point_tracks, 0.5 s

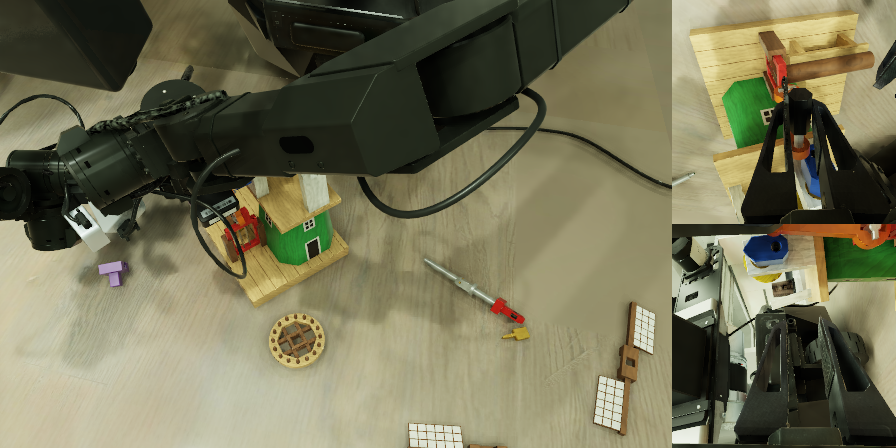R -205 -67 628, 99 -1 12, -10 48 87, 20. L -156 -26 583, -11 36 93, -54 -80 25, 13. Camera 642, 0 -58 -82
0: (83.0, 172.5, 0.614)
1: (176.8, 163.7, 0.611)
2: (182.4, 180.9, 0.645)
10: (191.4, 153.6, 0.472)
11: (201.4, 192.1, 0.587)
12: (214.3, 213.5, 0.579)

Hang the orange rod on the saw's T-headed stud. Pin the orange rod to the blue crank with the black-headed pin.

0: (83.1, 172.8, 0.614)
1: (177.0, 163.9, 0.611)
2: (182.5, 181.2, 0.645)
10: (186.4, 148.7, 0.474)
11: (200.0, 191.7, 0.588)
12: (207.7, 204.7, 0.583)
